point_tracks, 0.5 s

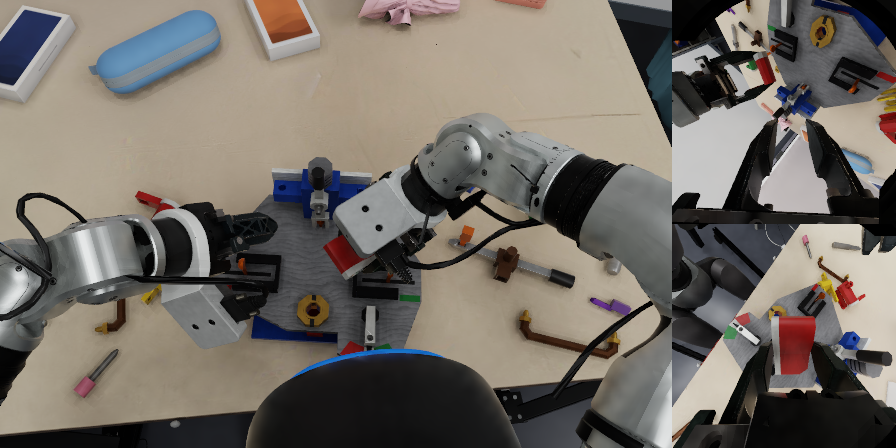R 23 26 584, -55 52 65, -57 -81 17, 41. L -77 8 536, 54 -11 84, -79 29 54, 32. Camera 696, 0 -46 -89
0: (434.0, 183.7, 0.505)
1: (374.9, 272.7, 0.579)
2: (341.7, 225.6, 0.589)
10: (154.2, 251.0, 0.435)
11: (236.7, 239.5, 0.550)
12: (275.1, 224.4, 0.522)

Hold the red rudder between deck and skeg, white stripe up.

0: (399.8, 183.4, 0.500)
1: (311.0, 243.3, 0.567)
2: (305.1, 225.2, 0.572)
10: (154.2, 250.9, 0.436)
11: (236.6, 239.3, 0.550)
12: (274.9, 224.3, 0.522)
